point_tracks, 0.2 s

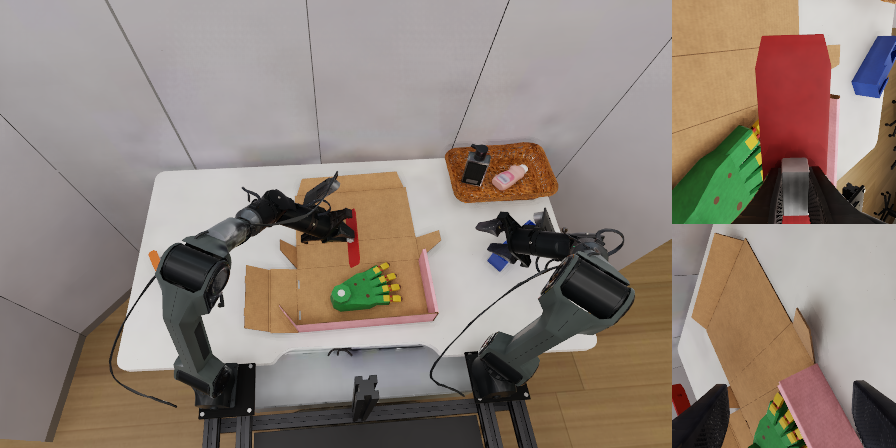R 368 31 995, -59 -8 80, 53 71 46, 67. L 28 26 1001, 75 28 61, 66 -39 -64, 13. Camera 1051, -2 -48 -88
0: (536.4, 242.7, 0.898)
1: (481.2, 224.1, 0.975)
2: (494.2, 249.2, 1.015)
10: (308.6, 220.7, 0.928)
11: (352.0, 231.9, 0.990)
12: (342.7, 237.1, 1.011)

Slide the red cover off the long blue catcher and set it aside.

0: (523.6, 238.0, 0.898)
1: (468.8, 223.7, 0.976)
2: (483.3, 245.7, 1.013)
10: (308.7, 220.8, 0.928)
11: (350.2, 233.1, 0.994)
12: (344.7, 236.1, 1.007)
